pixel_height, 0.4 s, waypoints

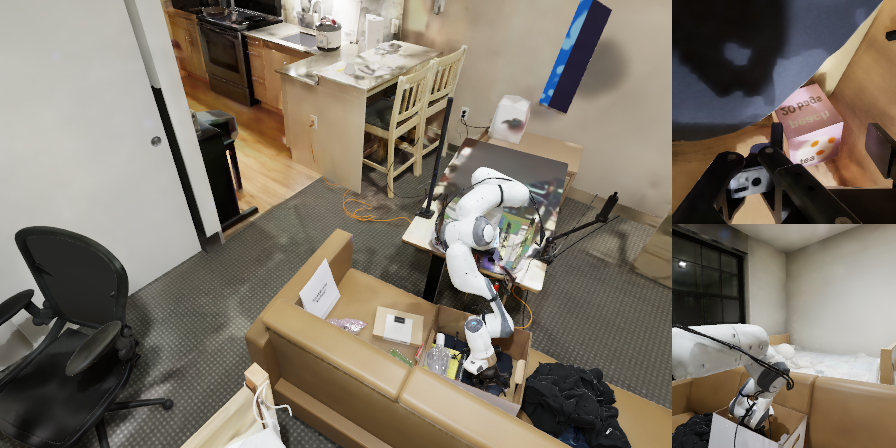R 656 1583 731, 36 84 -41, 88 -45 -15, 63. Camera 1680, 0 66 75, 100 0 0

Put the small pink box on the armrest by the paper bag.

R495395096499499504500
